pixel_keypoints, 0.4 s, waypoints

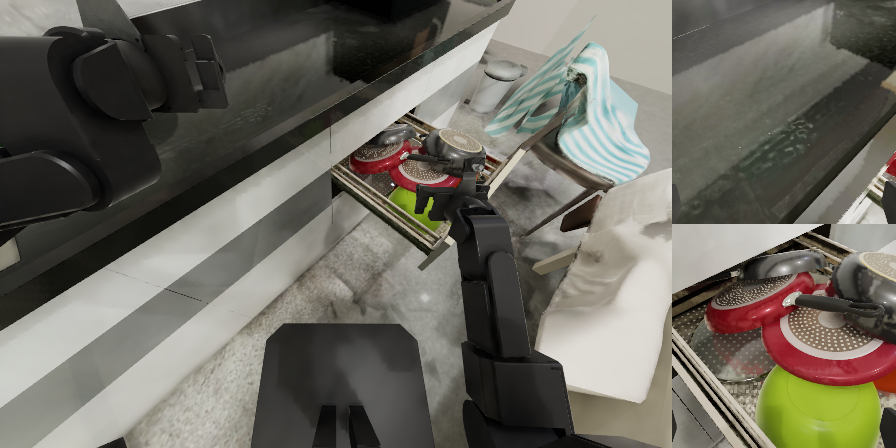R 249 -86 510, -2 -59 81, 100 -2 1, 99. L -206 -207 284, -3 -64 77, 100 -1 3, 99. Base. Camera 323, 0 -50 -87

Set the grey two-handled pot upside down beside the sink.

B518490488
